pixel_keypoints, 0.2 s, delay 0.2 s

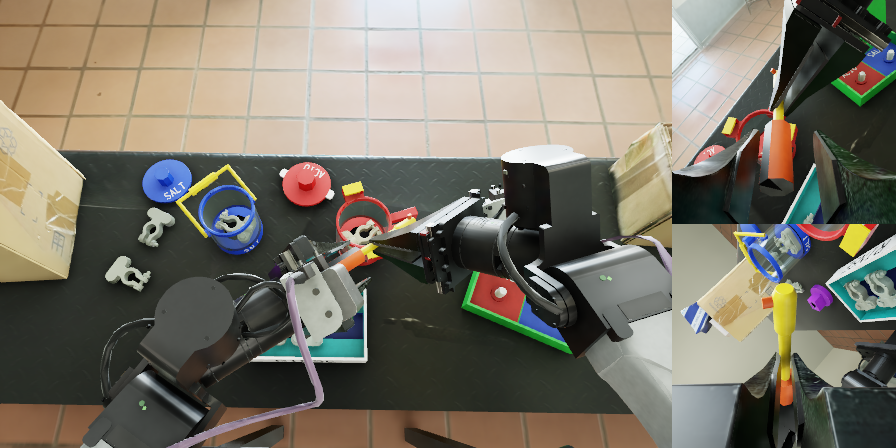R 58 22 518, -63 -13 76, 24 90 35, 9. L 19 46 497, 82 -45 34, 50 86 -8, 44. Camera 702, 0 -38 -93

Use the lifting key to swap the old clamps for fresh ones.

R637558500547517503550539497 L425638494530587495503520495
